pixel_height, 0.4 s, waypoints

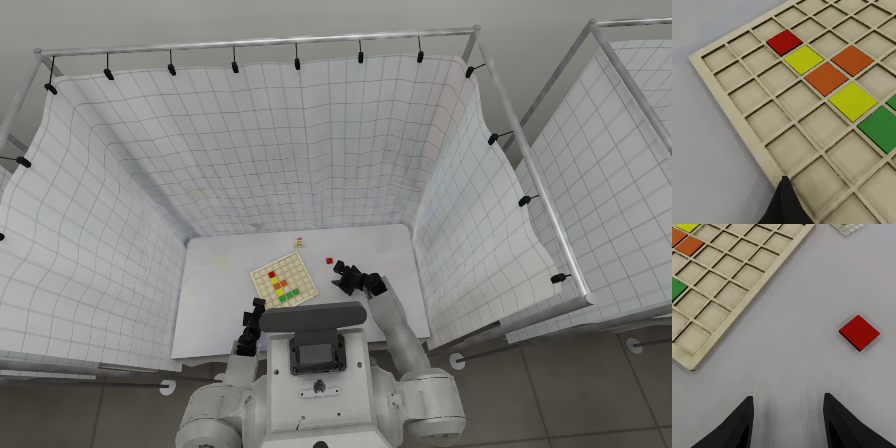R 1 1311 410, -67 66 34, 49 5 87, 42. L -291 1336 301, 7 62 78, 98 11 -17, 0. Camera 1355, 0 90 45, 100 0 0

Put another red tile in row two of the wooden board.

R350275033501540508501 L263306019500500500500
